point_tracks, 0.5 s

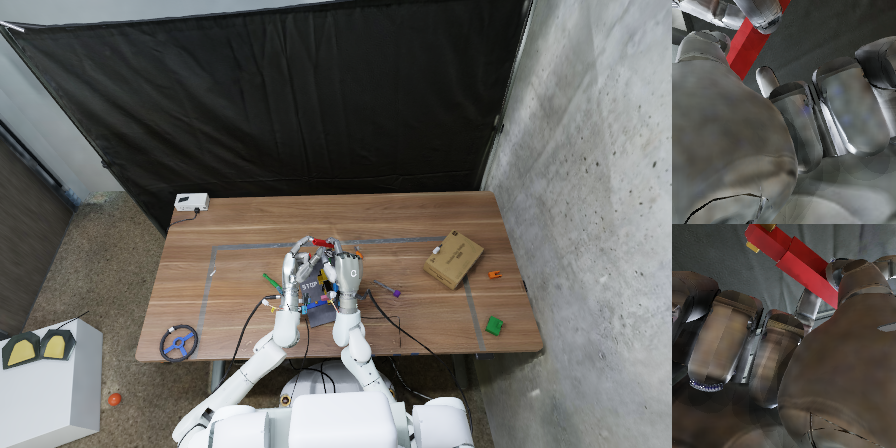R -33 64 1202, -49 -64 59, -56 75 34, 12, tips -37 -153 228, -37 -173 230, -13 -144 130, 6 -146 130, 25 -150 123. L -58 65 1187, 80 -59 8, -51 -61 61, 30, tips -37 143 235, -36 180 235, -12 143 138, 9 144 134, 28 149 125. Camera 1391, -2 -56 -83
0: (344.6, 271.5, 1.131)
1: (328.2, 240.6, 1.197)
2: (322.7, 248.0, 1.208)
3: (-0.037, -0.153, 0.228)
4: (-0.037, -0.173, 0.230)
5: (-0.013, -0.144, 0.130)
6: (0.006, -0.146, 0.130)
7: (0.025, -0.150, 0.123)
10: (286.0, 268.2, 1.178)
11: (313.5, 239.9, 1.203)
12: (321.3, 250.3, 1.172)
13: (-0.037, 0.143, 0.235)
14: (-0.036, 0.180, 0.235)
15: (-0.012, 0.143, 0.138)
16: (0.009, 0.144, 0.134)
17: (0.028, 0.149, 0.125)

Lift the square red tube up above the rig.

0: (344.6, 271.5, 1.131)
1: (327.2, 242.0, 1.199)
2: (323.7, 246.7, 1.206)
10: (288.9, 266.0, 1.179)
11: (316.1, 237.4, 1.206)
12: (324.4, 248.3, 1.173)
